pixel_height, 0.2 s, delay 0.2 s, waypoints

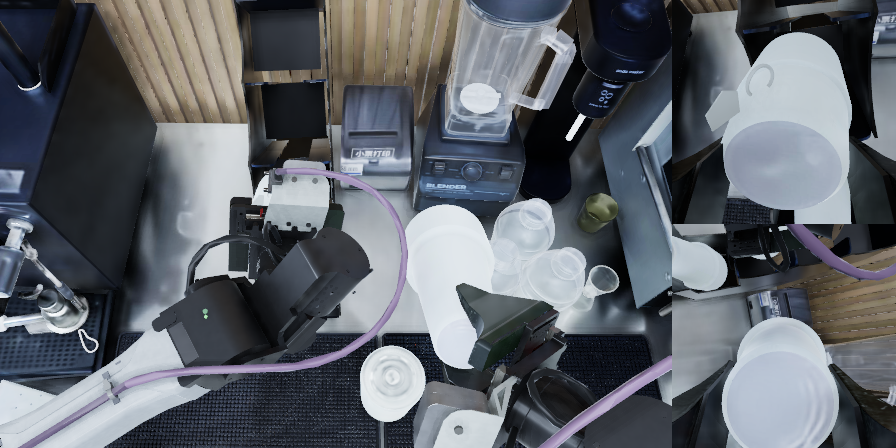R 98 485 143, -69 33 64, 22 -75 62, 56. L -77 614 306, -8 37 93, 98 18 2, 67. Camera 948, -1 89 45, 100 2 0

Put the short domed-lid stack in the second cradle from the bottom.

R456324463500500500459 L295214289491505501459
